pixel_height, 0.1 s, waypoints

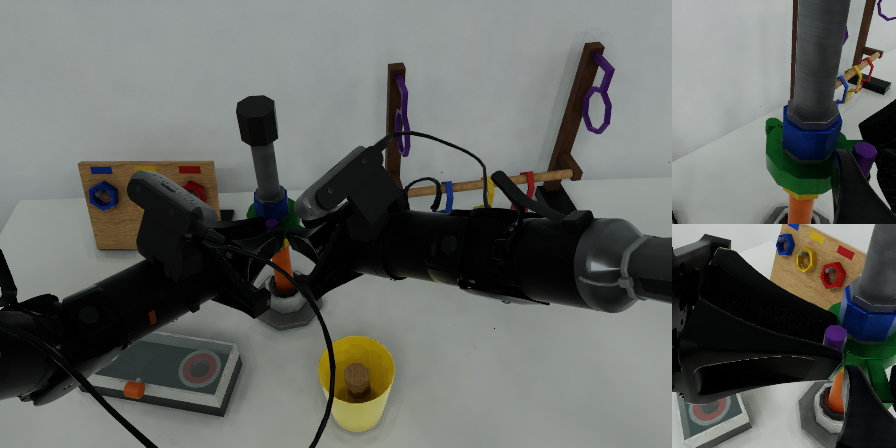R -47 415 396, -70 43 56, 62 -1 78, 18. L -87 406 386, 63 25 73, 76 0 -65, 19. Camera 579, -3 71 70, 100 4 0

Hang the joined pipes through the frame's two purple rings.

R316228177500501500506 L263231179501499499501
